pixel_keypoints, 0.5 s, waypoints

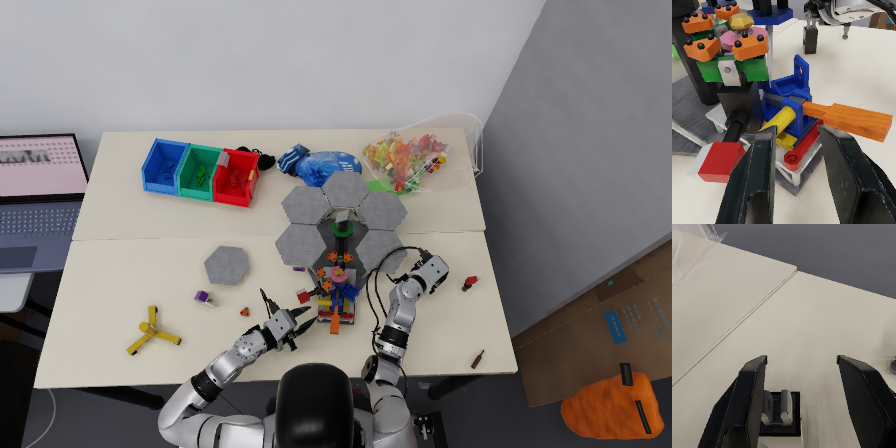R 269 106 1108, 67 -38 64, 64 73 -23, 40. L -61 212 1003, 79 -37 49, 56 76 -32, 23. Camera 1102, 1 -47 -88

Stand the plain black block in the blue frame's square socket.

R575593500594548499608570500 L430673500479646500469623500
